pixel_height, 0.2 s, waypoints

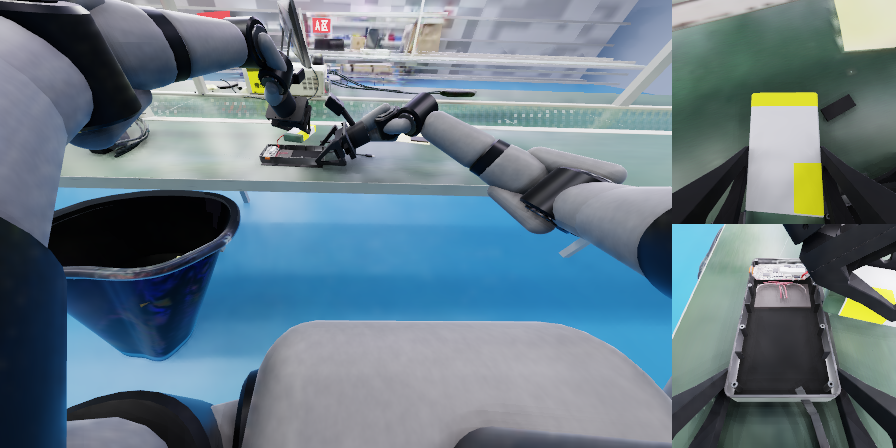R -35 232 504, -87 50 3, 3 -1 100, 79. L -104 200 596, 22 77 60, 95 -2 -31, 56. Base. Camera 250, 2 71 71, 100 -2 0

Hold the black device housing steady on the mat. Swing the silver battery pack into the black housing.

R321155014500500500488 L298131048500513501487 B500500500
